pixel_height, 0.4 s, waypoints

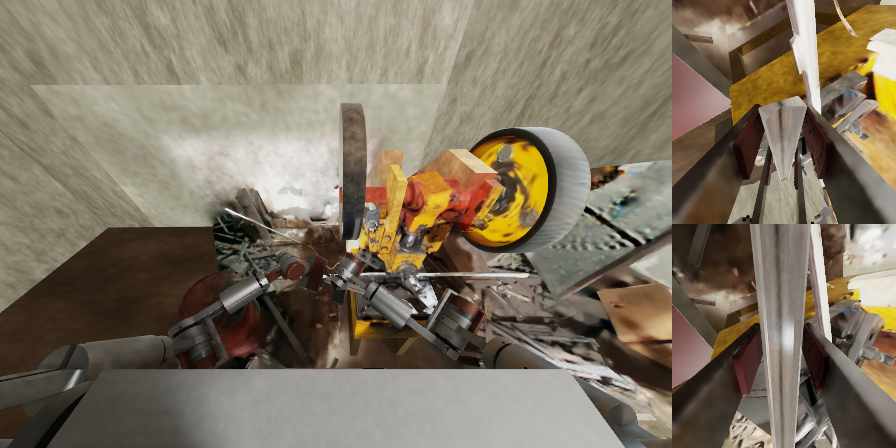R 40 814 456, 11 88 45, 28 -46 84, 30. L -38 814 484, 52 83 20, 30 -40 87, 30. Base. Camera 886, 0 68 74, 100 0 0

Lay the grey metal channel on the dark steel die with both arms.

R346282074500482501485 L329279073501482500484 B500500501
